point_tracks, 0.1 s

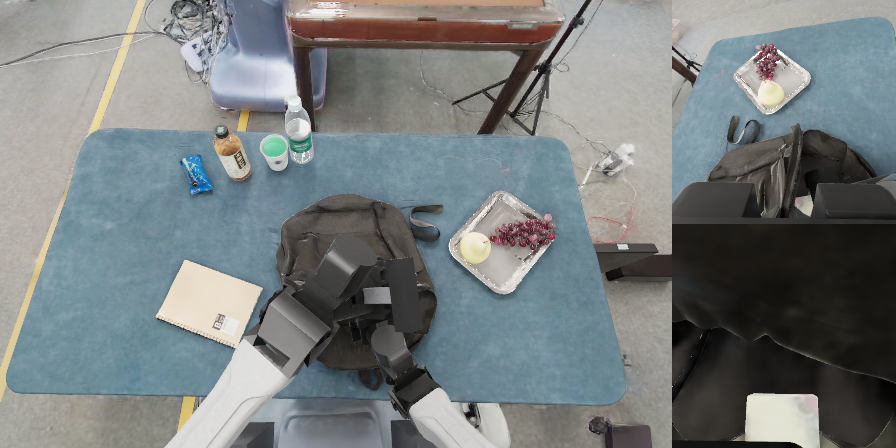R 67 194 823, -29 -59 75, 95 -29 13, 55. L 72 108 620, 71 -1 71, 12 99 -11, 8. Camera 878, 0 -38 -92
0: (385.7, 354.0, 0.732)
1: (349.8, 314.1, 0.818)
2: (380.4, 303.5, 0.828)
10: (327.8, 297.0, 0.535)
11: (379.0, 294.8, 0.618)
12: (376.9, 278.5, 0.621)

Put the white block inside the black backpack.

0: (386.0, 351.2, 0.730)
1: (352.2, 310.3, 0.815)
2: (378.4, 301.1, 0.823)
10: (327.8, 297.0, 0.535)
11: (378.9, 293.5, 0.619)
12: (377.1, 279.8, 0.621)
